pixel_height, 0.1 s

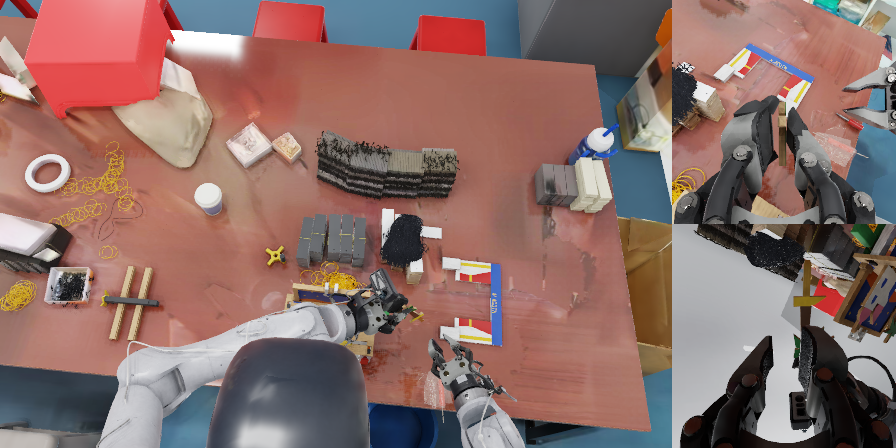R 253 1181 285, -25 39 89, -82 40 -41, 21. L 172 1147 348, 89 35 30, 38 -16 -91, 6. Camera 1396, 1 90 44, 100 -1 0

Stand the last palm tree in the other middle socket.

R444342218500500500503 L405309249500500500494
